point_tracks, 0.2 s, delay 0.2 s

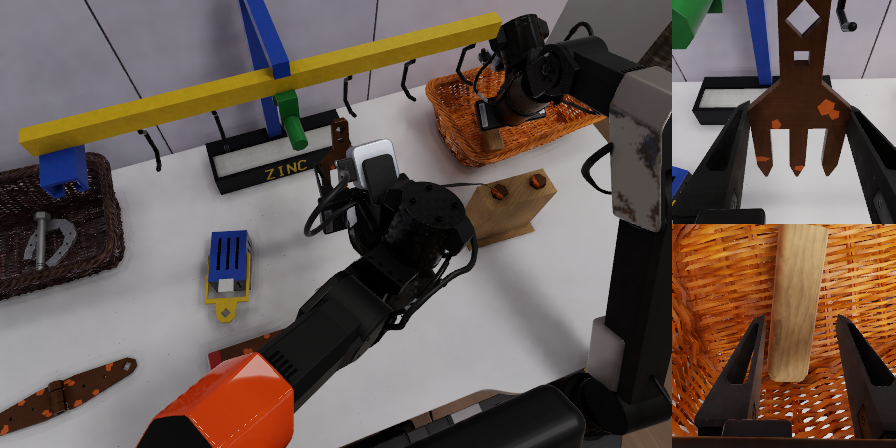R 291 -187 766, 6 2 100, 98 -21 -6, 42. L 7 -77 528, -34 -72 61, 94 -29 18, 56. Camera 655, 0 -46 -89
0: (520.4, 101.1, 0.646)
1: (478.9, 125.4, 0.768)
2: (512.9, 117.7, 0.764)
10: (380.4, 232.8, 0.455)
11: (369.9, 155.0, 0.534)
12: (313.3, 171.2, 0.521)

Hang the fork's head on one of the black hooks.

0: (525.3, 97.3, 0.633)
1: (481.3, 121.5, 0.755)
2: (517.4, 113.5, 0.751)
10: (385.6, 230.9, 0.460)
11: (359.5, 158.3, 0.536)
12: (334.0, 165.7, 0.530)
